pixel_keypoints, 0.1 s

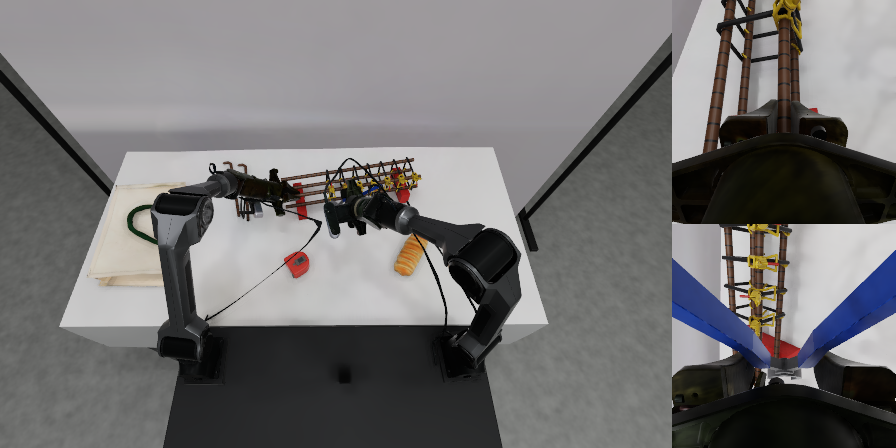R 32 -49 962, -26 -10 96, 22 96 16, 51. L -128 -87 1087, 65 7 75, 19 95 -26, 12. Camera 1003, 1 -51 -86

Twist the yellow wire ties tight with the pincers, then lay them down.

R526477500504460498520484503 L428450500460462501458454499
